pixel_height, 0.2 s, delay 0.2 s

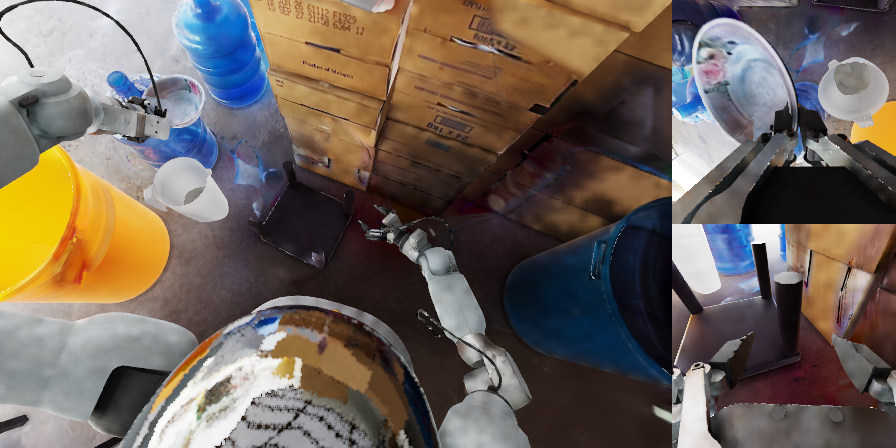R 106 1068 345, -65 39 65, 72 6 69, 78. L -409 688 446, 6 88 47, -27 47 -84, 9. Camera 1228, 0 96 28, 100 0 0

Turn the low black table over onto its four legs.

R363213135503492493499 L165124542500500500491
